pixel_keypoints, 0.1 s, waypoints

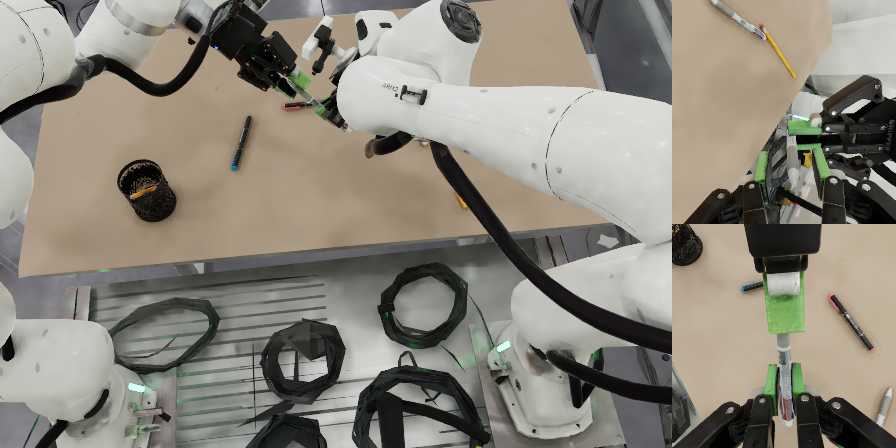R -16 -202 1014, -51 16 85, 41 -82 40, 10. L -67 -236 1002, 76 55 35, 51 -17 -84, 35. Camera 1001, -2 -45 -89

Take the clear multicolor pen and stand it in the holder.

R528290500488334502493321498 L405232498464296513459302483
